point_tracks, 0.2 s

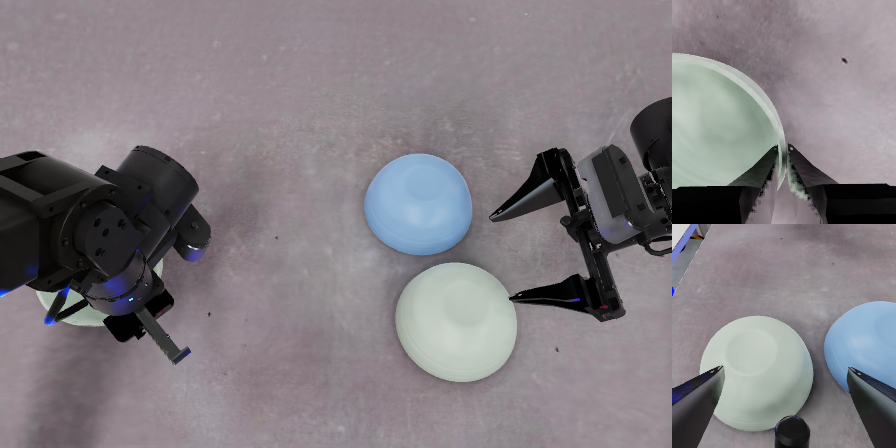R 177 32 565, -78 36 51, -6 -86 51, 88. L -212 87 580, -19 37 91, 66 73 -16, 6. Camera 604, 0 -49 -87
0: (635.8, 211.7, 0.504)
1: (522.6, 305.2, 0.537)
2: (499.4, 209.9, 0.593)
10: (111.3, 275.1, 0.471)
11: (139.2, 317.3, 0.578)
12: (124.3, 298.7, 0.582)

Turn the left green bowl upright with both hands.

0: (652.9, 234.2, 0.511)
1: (540.1, 325.2, 0.544)
2: (515.2, 228.9, 0.599)
10: (113.6, 280.0, 0.477)
11: (135.7, 318.9, 0.584)
12: (124.1, 304.4, 0.587)
